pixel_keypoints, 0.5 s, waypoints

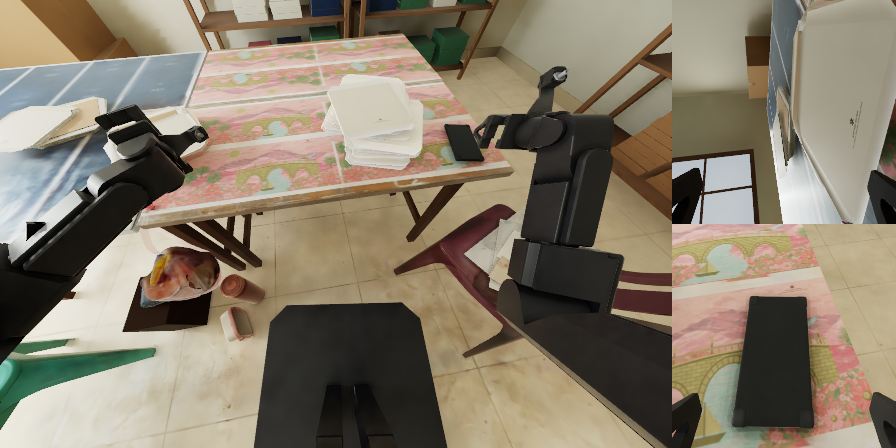R 404 -229 468, 4 -45 89, 100 2 -3, 99. L -415 -188 421, -61 -56 56, 16 61 78, 98. Base. Camera 405, -1 -48 -88

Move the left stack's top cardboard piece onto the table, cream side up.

R706364499635363500687363502 L338432598348424565302355549 B500500500
